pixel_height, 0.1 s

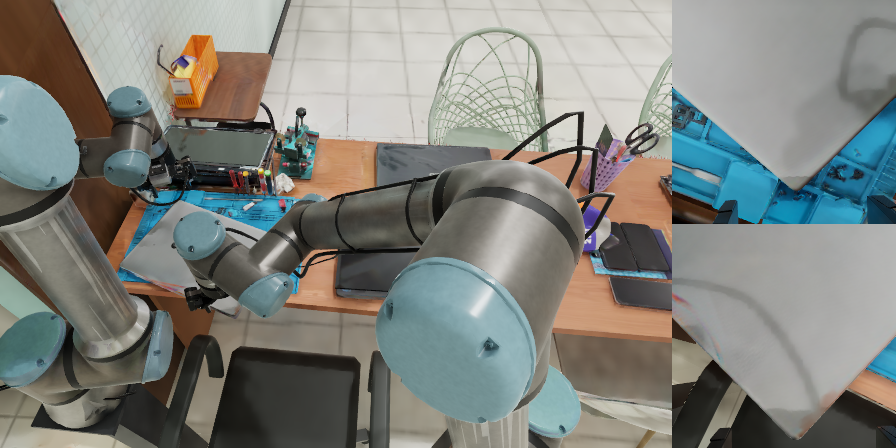R -227 817 431, -6 99 15, 93 0 36, 87. L -424 812 750, -5 99 15, -94 1 -35, 80. Camera 887, 0 79 62, 100 0 0

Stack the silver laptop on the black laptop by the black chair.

R228302070501501500501 L173190075500500500499
